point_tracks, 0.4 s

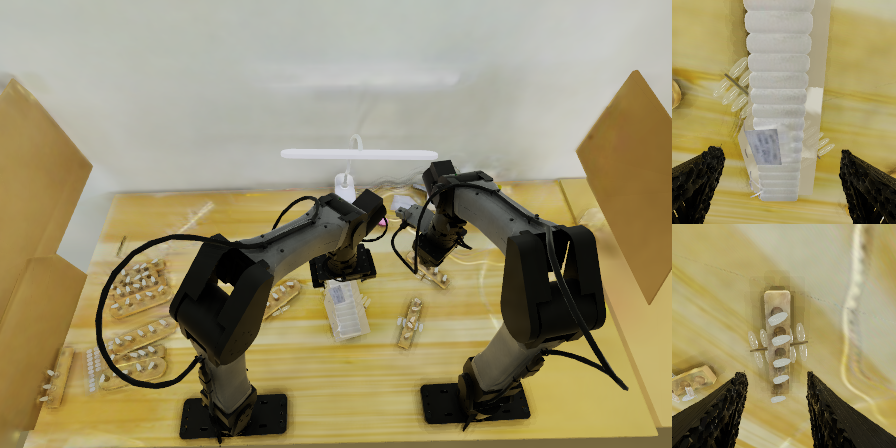R 212 72 857, -1 53 85, 71 -59 38, 44. L 14 120 830, 2 53 85, 98 -16 7, 82. Camera 828, -1 -55 -84
0: (444.8, 228.5, 0.756)
1: (422.3, 265.6, 0.845)
2: (440.1, 247.7, 0.869)
10: (341.8, 253.9, 0.728)
11: (365.4, 275.7, 0.834)
12: (319.1, 283.8, 0.826)

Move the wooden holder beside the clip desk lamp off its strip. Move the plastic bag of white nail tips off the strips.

0: (444.3, 230.9, 0.759)
1: (423.4, 269.1, 0.846)
2: (440.3, 251.3, 0.871)
10: (342.3, 257.0, 0.730)
11: (364.6, 280.1, 0.835)
12: (318.6, 288.1, 0.824)
